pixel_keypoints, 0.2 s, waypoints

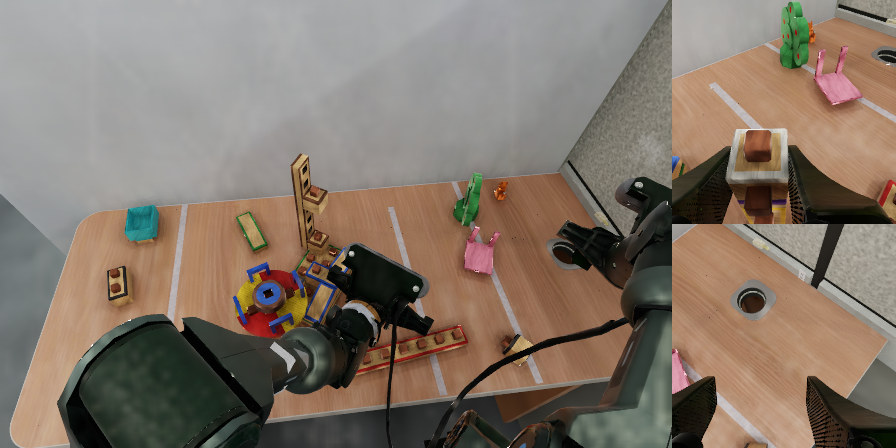R 376 63 527, 36 19 92, 74 55 -40, 56. L 96 88 630, 48 -30 83, 84 44 -33, 31. Camera 657, 0 -60 -80

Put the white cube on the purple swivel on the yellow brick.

R807555500745542502806595498 L528637516562592525552584509
